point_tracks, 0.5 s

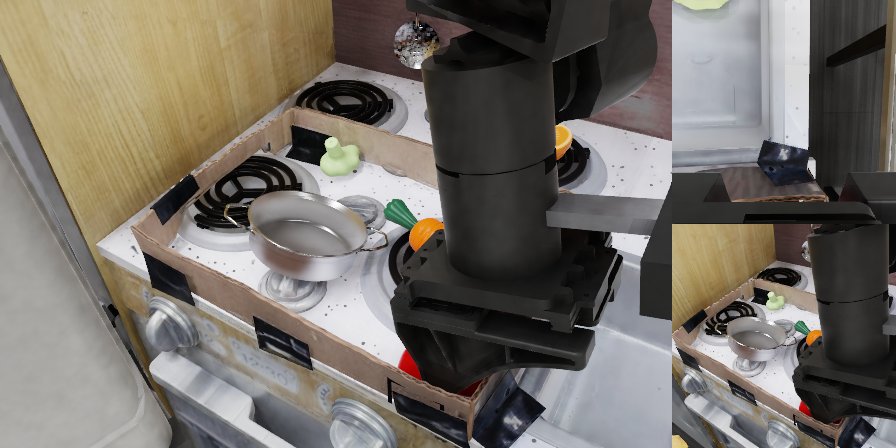R 70 89 376, 20 88 42, -55 46 -70, 27. Camera 340, -7 -75 -65
0: (419.9, 192.8, 0.325)
1: (462.1, 343.4, 0.393)
2: (430.2, 390.5, 0.360)

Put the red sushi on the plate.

0: (427.4, 75.0, 0.290)
1: (463.1, 274.2, 0.348)
2: (448.3, 292.8, 0.334)
